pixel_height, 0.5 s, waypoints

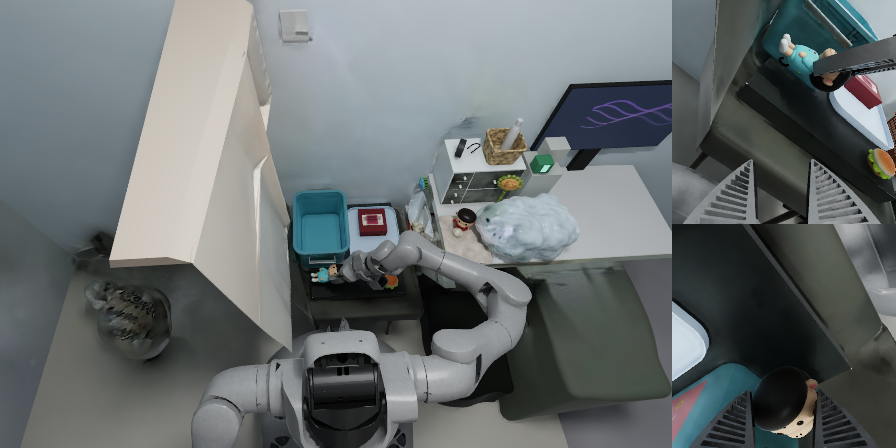R 9 1268 569, -44 86 26, -56 -3 -83, 59. L 12 1310 392, 7 58 81, 76 -56 33, 49. Camera 1352, 0 86 52, 100 -1 0

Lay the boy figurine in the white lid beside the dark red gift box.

R374261071497515492493 L338326042500500500501
